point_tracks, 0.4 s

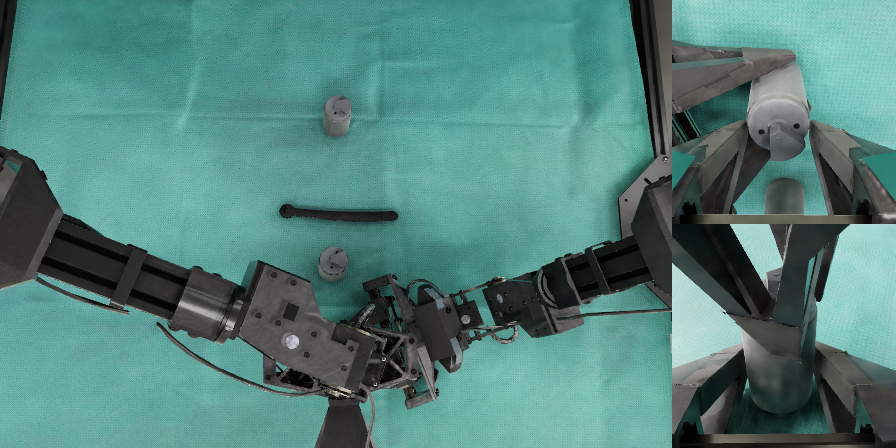R -2 164 759, -93 35 11, -33 -93 18, 33. L 4 150 714, -3 21 98, -100 3 -4, 34. Camera 794, 5 -22 -98
0: (430.1, 328.8, 0.746)
1: (341.8, 384.3, 0.754)
2: (327.1, 341.4, 0.763)
10: (344.4, 357.5, 0.597)
11: (315.3, 359.2, 0.713)
12: (363.6, 357.4, 0.715)

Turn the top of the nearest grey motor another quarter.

0: (430.7, 328.6, 0.747)
1: (342.3, 382.9, 0.757)
2: (328.2, 341.3, 0.766)
10: (344.5, 356.5, 0.598)
11: (321.2, 370.7, 0.711)
12: (355.8, 345.5, 0.719)
